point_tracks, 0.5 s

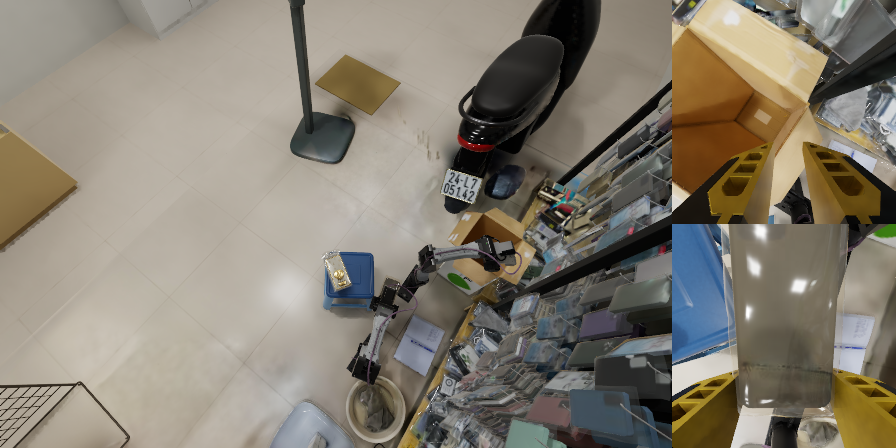R 235 402 1623, 15 16 98, 93 31 -20, 74. L 737 191 1558, 48 41 78, -9 90 -42, 28. Camera 1801, 0 -42 -91
0: (383.8, 308.4, 1.506)
1: (374.9, 302.8, 1.632)
2: (393.3, 309.7, 1.614)
10: (489.9, 256.1, 1.465)
11: (493.6, 269.5, 1.548)
12: (492.4, 259.8, 1.568)

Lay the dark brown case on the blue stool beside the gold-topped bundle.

0: (376.7, 291.9, 1.538)
1: (365.2, 289.3, 1.657)
2: (381.8, 288.6, 1.658)
10: (489.9, 256.1, 1.465)
11: (493.6, 269.6, 1.548)
12: (492.4, 259.8, 1.569)
